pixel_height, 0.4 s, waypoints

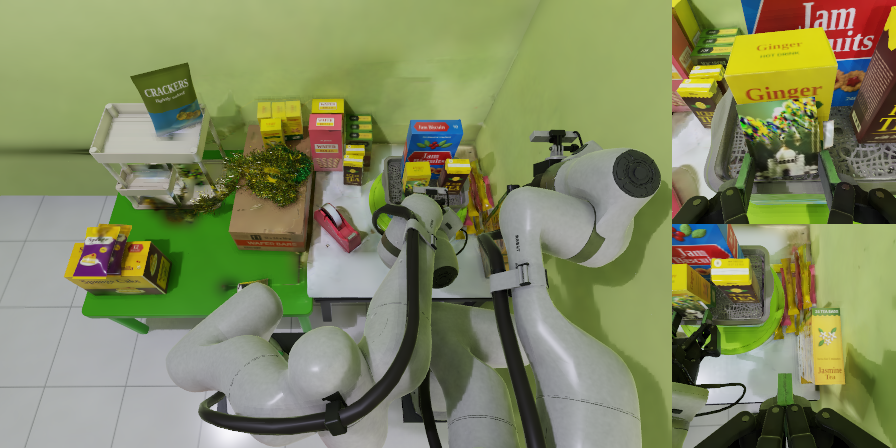R 410 738 470, 0 88 47, 100 0 0, 0. L 218 950 591, -2 47 88, 100 3 0, 61. Camera 1143, -1 88 47, 100 1 0

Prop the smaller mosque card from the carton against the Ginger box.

R521194405500500500500 L415199192501500499520
